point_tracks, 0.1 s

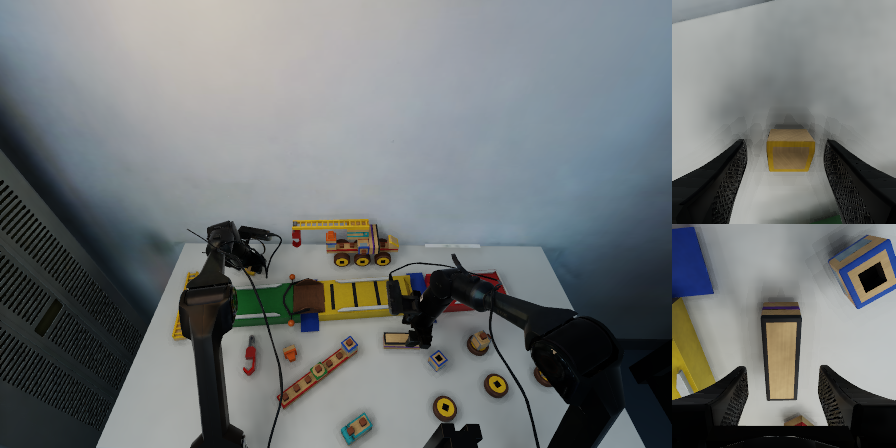R 183 272 857, -23 69 68, -2 70 -71, 53. L -269 135 1060, 8 50 86, 97 16 -18, 61. Camera 872, -1 -70 -72
0: (428.8, 307.2, 0.775)
1: (406.8, 319.3, 0.883)
2: (410.7, 346.2, 0.831)
10: (236.8, 250.7, 0.957)
11: (261.5, 270.0, 1.053)
12: (237.5, 265.1, 1.068)

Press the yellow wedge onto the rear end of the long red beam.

0: (428.8, 307.3, 0.775)
1: (406.9, 319.3, 0.883)
2: (410.7, 346.3, 0.831)
10: (237.7, 251.1, 0.960)
11: (256.1, 268.8, 1.060)
12: (243.9, 266.3, 1.067)
